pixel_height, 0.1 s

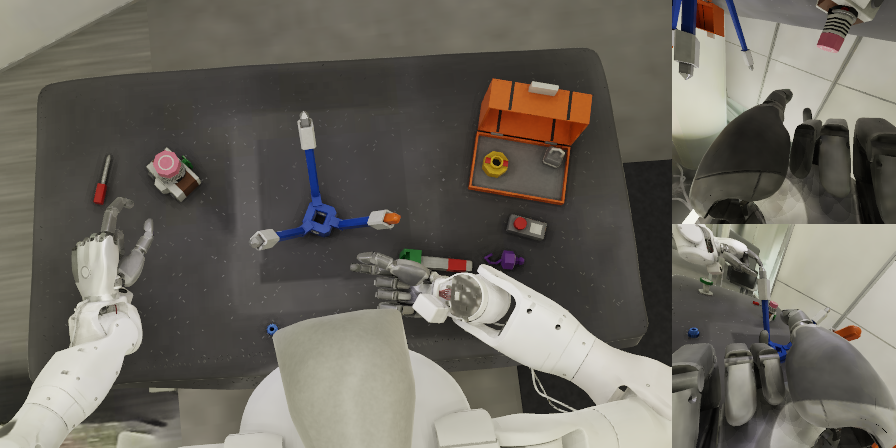R 39 1372 272, -95 -22 22, 26 -95 18, 35, tips -49 -76 197, -46 -116 195, -23 -77 97, -4 -81 91, 15 -88 82. L -347 1350 355, 44 37 82, -66 -49 57, 33, tips -46 76 198, -43 118 197, -21 75 100, -1 76 94, 18 83 84. Camera 1538, 0 97 24, 100 0 0

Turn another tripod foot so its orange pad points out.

R357264167497500502503t500500500i500500500 L142217184499501498503t500500500i500500500
